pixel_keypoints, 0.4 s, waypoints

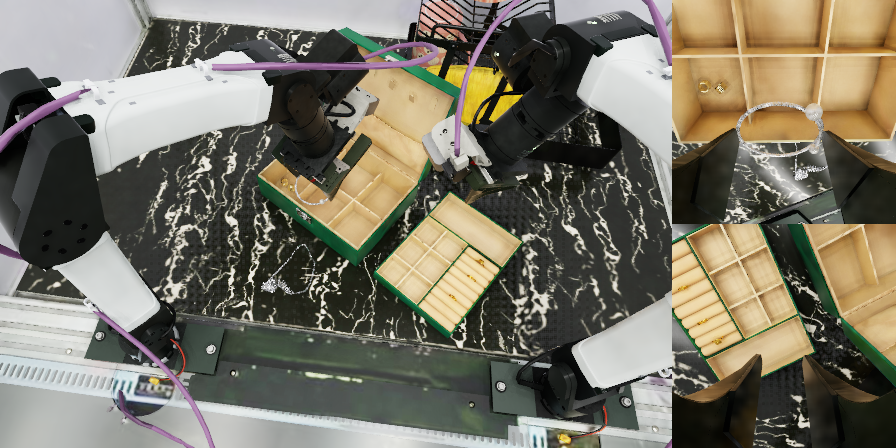R 186 -54 624, -51 51 69, -39 -85 34, 34. L -32 -71 693, 21 23 95, 76 57 -31, 69. Camera 679, 0 -48 -88

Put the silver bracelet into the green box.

R651420615621522593598491592 L463395515498444522475421504
